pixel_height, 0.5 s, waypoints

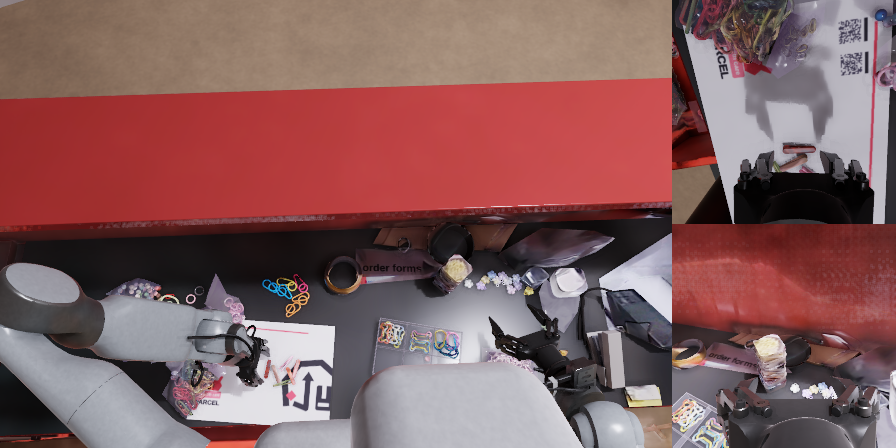R 373 1065 240, -24 59 77, 95 0 30, 89. L -162 1241 146, 20 97 -11, 17 7 98, 60. Camera 1271, 0 92 38, 100 0 0

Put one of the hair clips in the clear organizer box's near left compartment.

L265368019499499500499
